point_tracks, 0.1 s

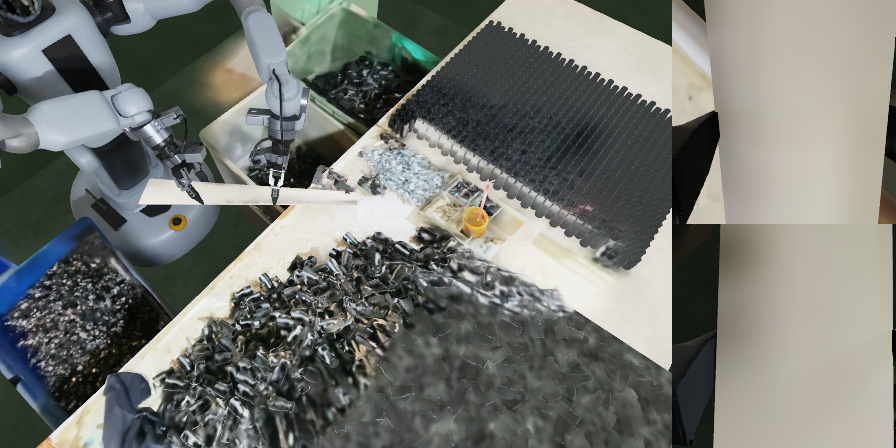R -366 -83 1235, 46 72 53, -2 60 -80, 78. L -167 -80 1232, -15 80 59, 2 -59 81, 78. Camera 1095, 0 -45 -89
0: (178.0, 160.5, 1.172)
1: (210.1, 185.0, 1.274)
2: (200.9, 204.3, 1.196)
10: (279.9, 157.7, 1.162)
11: (278.7, 186.4, 1.272)
12: (274.0, 205.3, 1.193)

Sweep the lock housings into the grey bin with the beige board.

0: (175.0, 165.2, 1.165)
1: (206.3, 192.1, 1.253)
2: (202.2, 203.5, 1.208)
10: (277.7, 156.4, 1.163)
11: (276.1, 189.4, 1.256)
12: (274.6, 200.1, 1.210)
